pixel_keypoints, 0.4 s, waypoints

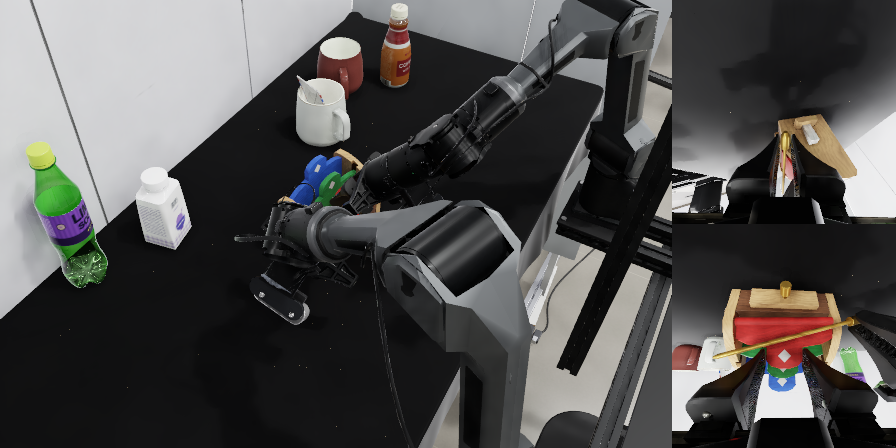R 19 -43 999, -57 25 79, -55 60 -58, 44. L -30 51 965, 8 18 98, -82 -55 17, 12. Camera 787, 0 -70 -72

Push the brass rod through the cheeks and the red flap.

R564420500523440499502475501 L468535500471544500486561501
